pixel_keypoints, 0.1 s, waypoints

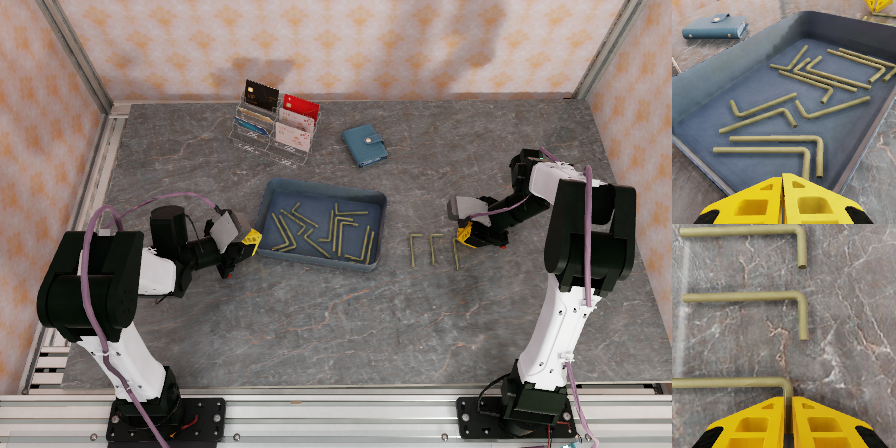R 267 26 1067, -57 41 71, 0 -86 50, 4. L -162 28 1019, 80 -24 55, 50 78 -38, 0. Camera 952, 0 -50 -87

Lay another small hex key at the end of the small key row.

R674484501626523503625512499 L364553506421538511417527512
